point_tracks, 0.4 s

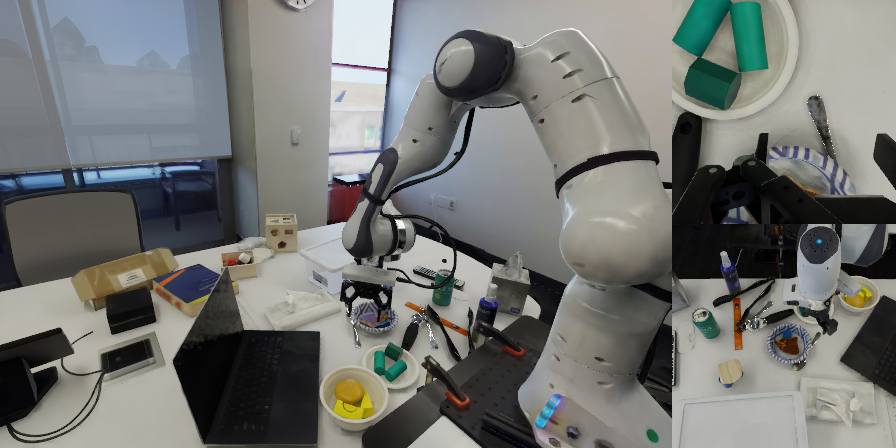R 80 267 933, -7 98 21, -97 -12 20, 79. Camera 673, 3 -93 -36
0: (368.0, 278.0, 0.908)
1: (381.3, 320.8, 0.923)
2: (347.0, 314.7, 0.943)

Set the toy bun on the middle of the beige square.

0: (364.1, 286.5, 0.848)
1: (379.9, 327.3, 0.882)
2: (343.9, 329.7, 0.866)
